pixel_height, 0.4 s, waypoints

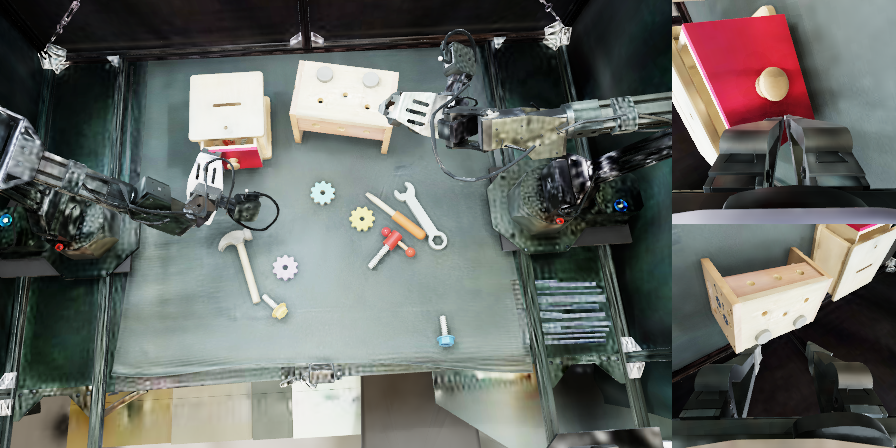R 106 759 437, -50 67 55, -83 -56 -7, 43. L -244 933 407, 9 67 74, -27 73 -63, 0. Camera 995, 0 96 29, 100 0 0

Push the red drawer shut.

R394114223500500495501 L215155059502500502500
